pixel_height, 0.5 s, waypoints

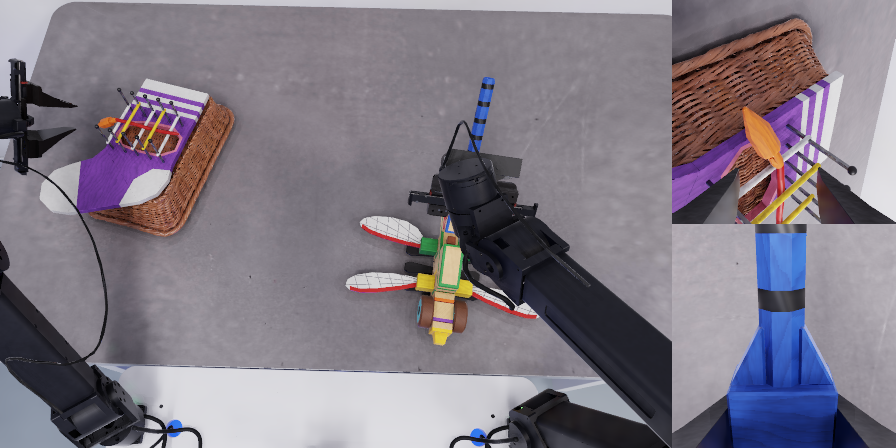R 197 672 353, 12 66 74, 99 -1 -15, 40. L -435 685 483, 55 66 51, 20 -70 69, 36. Camera 824, 0 92 39, 100 0 0

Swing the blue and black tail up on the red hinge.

R466194164540500494498 L070118139500500500501
